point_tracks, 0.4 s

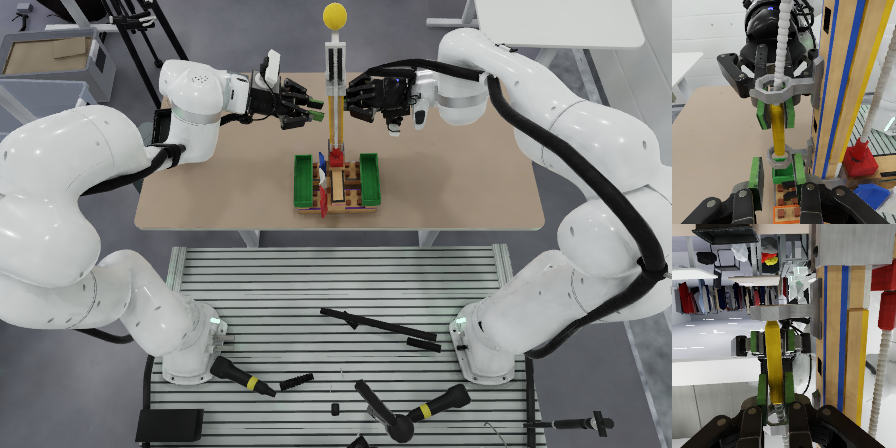R 0 -286 915, -98 9 16, 2 91 -40, 13. L -42 -274 947, 94 12 32, 2 91 -41, 26. Camera 1043, -1 -41 -91
0: (387.6, 93.9, 0.895)
1: (335.9, 96.0, 0.921)
2: (336.1, 107.0, 0.908)
10: (269.0, 99.7, 0.909)
11: (318.4, 118.4, 0.937)
12: (318.4, 103.1, 0.956)

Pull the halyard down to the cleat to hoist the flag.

0: (387.6, 94.0, 0.895)
1: (335.9, 98.1, 0.919)
2: (336.1, 104.9, 0.911)
10: (271.3, 108.2, 0.933)
11: (319.3, 126.3, 0.962)
12: (319.4, 111.4, 0.981)
